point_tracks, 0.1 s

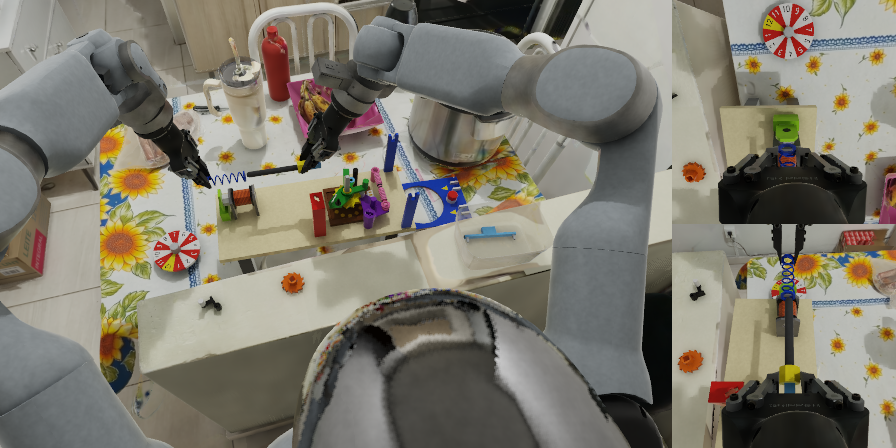R -69 -122 922, -50 53 68, -19 -84 51, 25. L -262 -87 907, 25 47 84, -17 -84 52, 21. Camera 1019, 0 -53 -85
0: (331.2, 125.4, 0.841)
1: (304.3, 173.5, 0.911)
2: (301.0, 156.9, 0.934)
10: (174.2, 144.5, 0.805)
11: (207.1, 173.4, 0.917)
12: (207.4, 189.4, 0.896)

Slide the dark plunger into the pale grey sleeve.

0: (331.1, 125.5, 0.840)
1: (303.3, 168.9, 0.917)
2: (301.9, 161.5, 0.928)
10: (178.3, 143.1, 0.806)
11: (210.8, 176.2, 0.912)
12: (211.0, 183.9, 0.902)
